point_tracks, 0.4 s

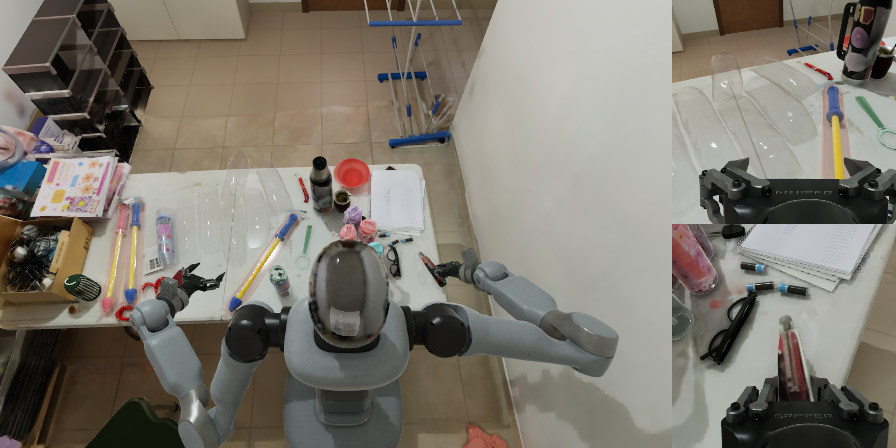R 387 173 1436, -37 2 93, 88 -32 36, 34. L -444 156 1303, 30 -39 87, 93 31 -18, 102. Camera 1410, -1 -48 -88
0: (454.0, 270.7, 1.325)
1: (428.3, 270.2, 1.427)
2: (438.8, 265.3, 1.446)
10: (191.3, 285.3, 1.198)
11: (227.7, 272.9, 1.292)
12: (198.1, 261.8, 1.314)

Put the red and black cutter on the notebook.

0: (447.7, 261.3, 1.355)
1: (427.2, 254.8, 1.464)
2: (431.4, 253.4, 1.470)
